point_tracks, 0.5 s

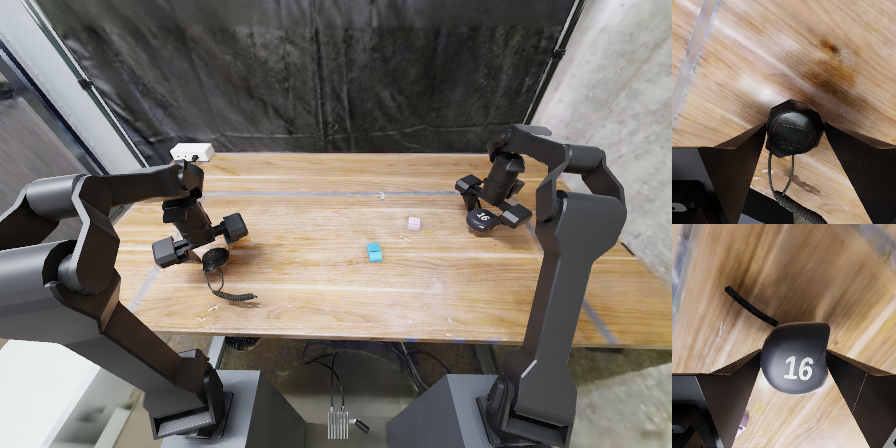R 406 -16 697, 9 66 74, 47 63 -62, 66. L -300 75 608, -7 59 80, 86 -37 35, 61. Camera 545, -1 -69 -72
0: (497.5, 184.9, 0.608)
1: (468.4, 209.1, 0.724)
2: (494.1, 228.1, 0.671)
10: (194.3, 225.9, 0.511)
11: (230.1, 247.9, 0.622)
12: (195.9, 261.8, 0.594)

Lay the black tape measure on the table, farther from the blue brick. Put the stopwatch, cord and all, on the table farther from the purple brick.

0: (501.0, 181.3, 0.617)
1: (473.4, 206.9, 0.730)
2: (495.3, 223.2, 0.682)
10: (182.8, 231.2, 0.502)
11: (217.9, 252.9, 0.612)
12: (187.9, 267.4, 0.584)
